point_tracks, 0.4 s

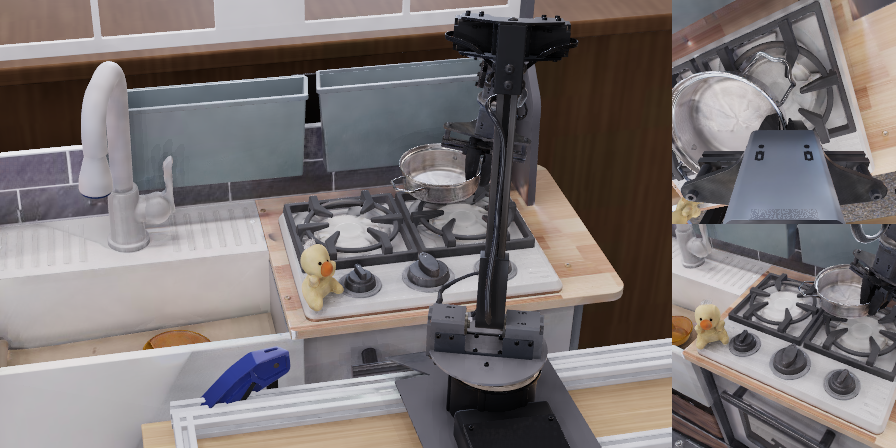R 166 -61 1491, -12 81 58, 97 21 -9, 8. Camera 830, 0 -84 -54
0: (498.7, 81.0, 1.422)
1: (467.3, 168.9, 1.492)
2: (490.7, 173.7, 1.490)

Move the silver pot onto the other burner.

0: (526.2, 93.7, 1.430)
1: (496.7, 182.4, 1.497)
2: (513.6, 185.9, 1.495)
